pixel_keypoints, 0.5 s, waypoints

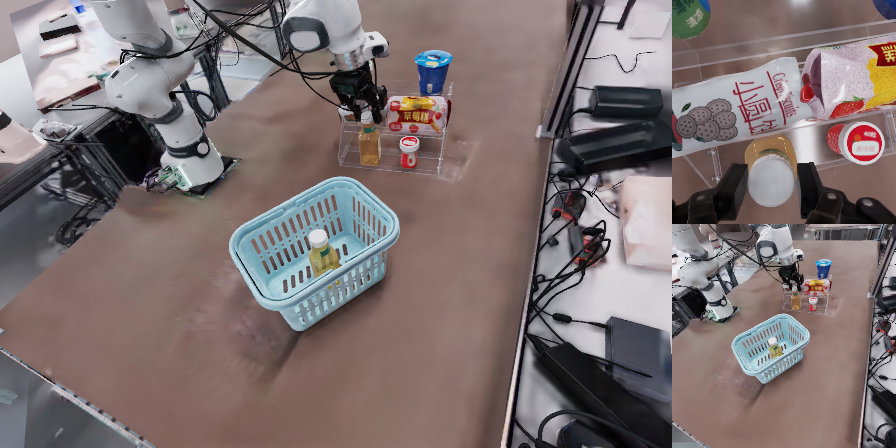R 91 -300 1040, 28 53 80, 86 23 -45, 39. Camera 743, -13 -66 -74

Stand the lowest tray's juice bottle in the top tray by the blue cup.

R520268467528323462534324478
